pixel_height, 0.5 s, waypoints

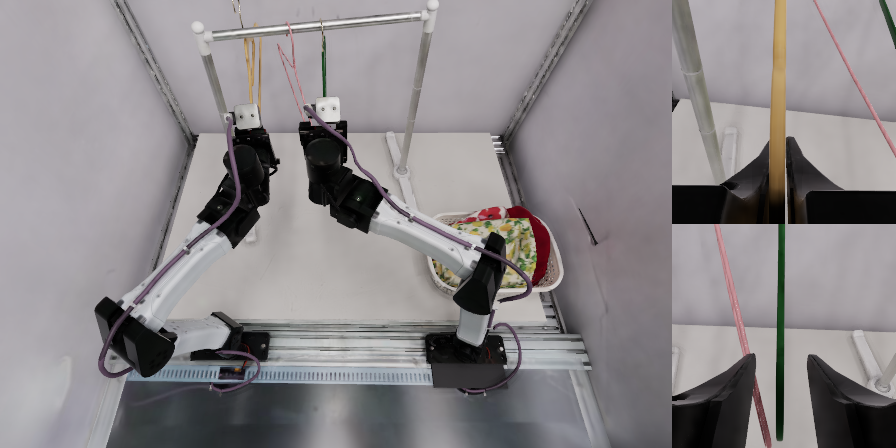R -32 555 543, -2 1 100, 100 -1 2, 34. L -179 571 552, -10 -2 99, 99 -3 10, 5. Camera 960, -1 87 49, 100 2 0

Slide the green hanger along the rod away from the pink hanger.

R324117392501499502499 L260152352497497503495
